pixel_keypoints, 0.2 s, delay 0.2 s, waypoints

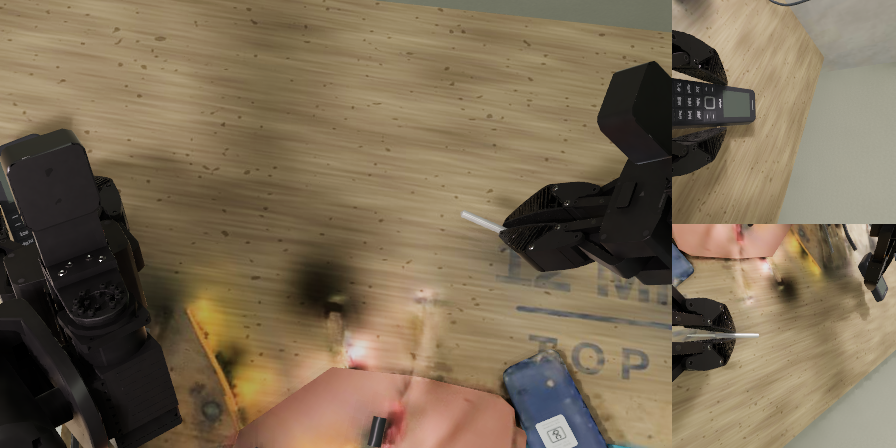R 141 5 885, -61 8 79, 40 -83 39, 6. L -232 -21 862, -41 -44 80, 90 -33 29, 52. Camera 853, 9 -39 -92

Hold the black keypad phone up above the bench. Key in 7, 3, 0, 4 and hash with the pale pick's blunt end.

R792474484668512491674477486 L284552508311423507225443515
